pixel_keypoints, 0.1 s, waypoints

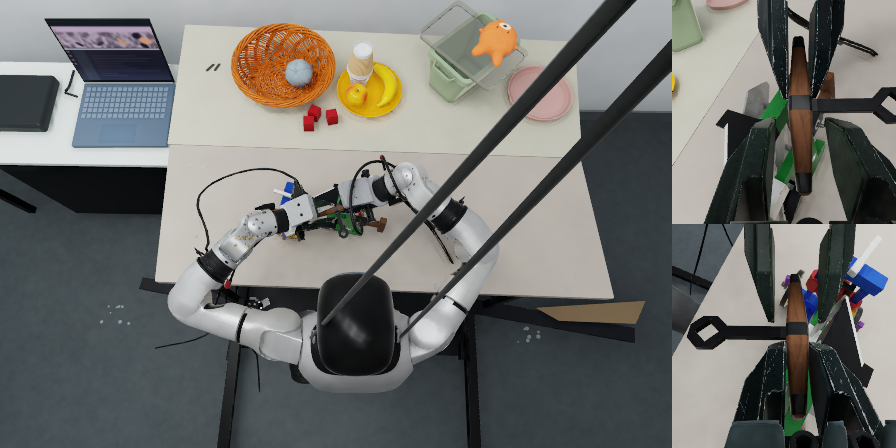R 16 -37 899, -70 29 65, -28 -95 13, 12. L -17 -27 902, 85 -18 49, 28 95 -12, 28. Camera 1046, 1 -31 -95

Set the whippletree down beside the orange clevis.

R550445501508481501506468500 L443495506495488509492475505
